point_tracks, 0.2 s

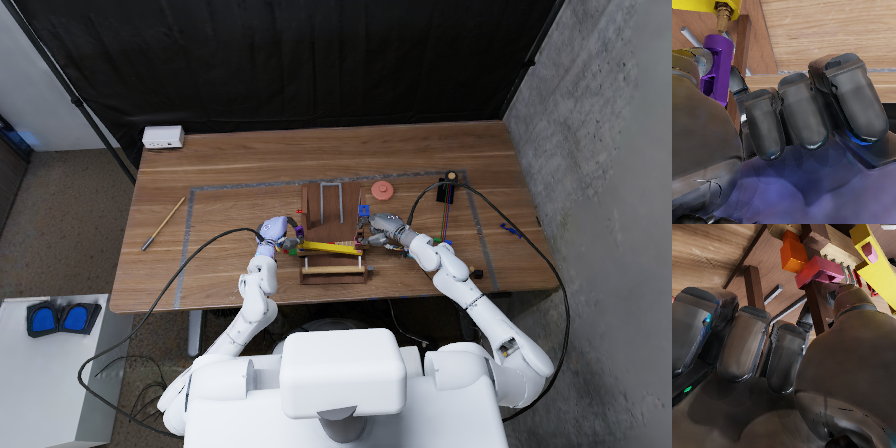R 74 41 1348, -50 44 74, 6 88 -48, 9, tips -55 -157 232, -54 -172 233, -27 -148 136, -6 -149 133, 15 -156 127. L -114 30 1298, 44 21 87, -49 -76 43, 12, tips -50 161 226, -50 183 227, -23 156 128, -5 159 123, 14 165 116. Camera 1304, 0 -48 -87
0: (380.4, 220.2, 1.259)
1: (358.4, 232.8, 1.355)
2: (359.2, 240.7, 1.341)
3: (-0.055, -0.157, 0.232)
4: (-0.054, -0.172, 0.233)
5: (-0.027, -0.148, 0.136)
6: (-0.006, -0.149, 0.133)
7: (0.015, -0.156, 0.127)
10: (278.2, 225.5, 1.194)
11: (297.3, 229.6, 1.305)
12: (302.0, 237.6, 1.291)
13: (-0.050, 0.161, 0.226)
14: (-0.050, 0.183, 0.227)
15: (-0.023, 0.156, 0.128)
16: (-0.005, 0.159, 0.123)
17: (0.014, 0.165, 0.116)

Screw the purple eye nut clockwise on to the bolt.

0: (380.4, 220.1, 1.259)
1: (358.6, 234.0, 1.353)
2: (359.1, 239.5, 1.343)
5: (-0.027, -0.148, 0.137)
10: (278.9, 228.0, 1.200)
11: (298.5, 232.7, 1.310)
12: (301.5, 237.6, 1.301)
16: (-0.004, 0.159, 0.124)
